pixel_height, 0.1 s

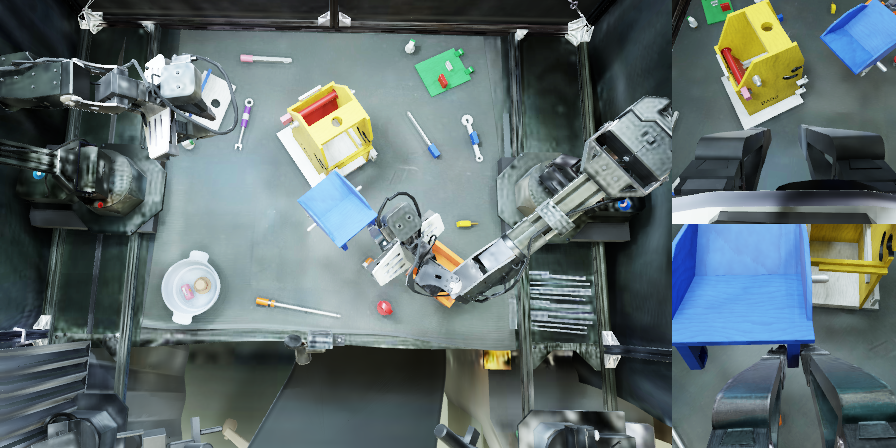R 75 864 167, -55 59 59, 75 4 66, 8. L -200 743 309, 64 77 7, 10 1 -99, 21. Camera 1064, 1 98 19, 100 -1 0

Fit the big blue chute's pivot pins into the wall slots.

R389212188503504500492 L211125322500500500499
